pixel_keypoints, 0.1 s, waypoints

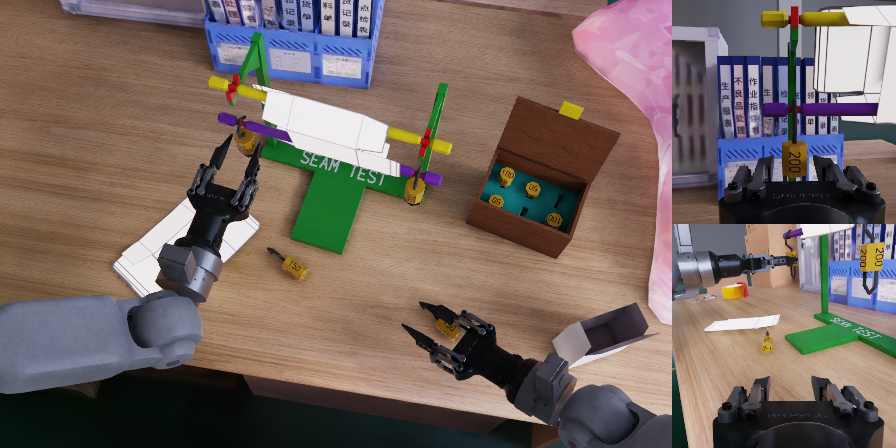R 122 140 1139, -76 -43 48, 63 -68 39, 44. L -139 -120 1130, 31 -88 37, 95 28 -12, 44. Camera 1163, 0 -39 -92

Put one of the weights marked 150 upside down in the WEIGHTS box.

R691740518612692516639644512 L378485500429391500386373500
